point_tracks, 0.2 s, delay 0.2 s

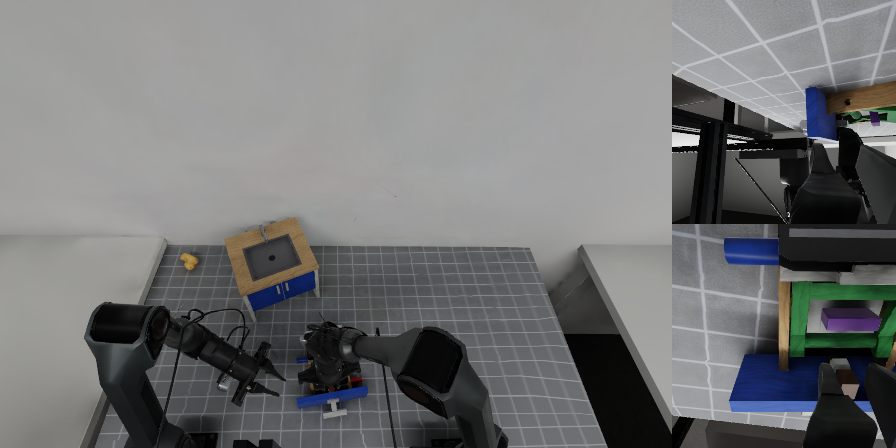R -13 391 855, 3 73 68, 99 -13 10, 27. L -138 380 829, 79 56 26, 37 -77 51, 26. Camera 965, 0 -63 -78
0: (328.8, 362.2, 0.773)
1: (321.1, 386.6, 0.853)
2: (340.4, 383.2, 0.857)
10: (233.3, 362.4, 0.798)
11: (281.7, 375.9, 0.841)
12: (272.8, 395.5, 0.818)

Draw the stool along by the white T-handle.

0: (327.6, 354.1, 0.747)
1: (319.6, 380.1, 0.827)
2: (339.9, 376.5, 0.832)
10: (233.3, 362.4, 0.798)
11: (281.7, 375.9, 0.841)
12: (272.8, 395.4, 0.818)
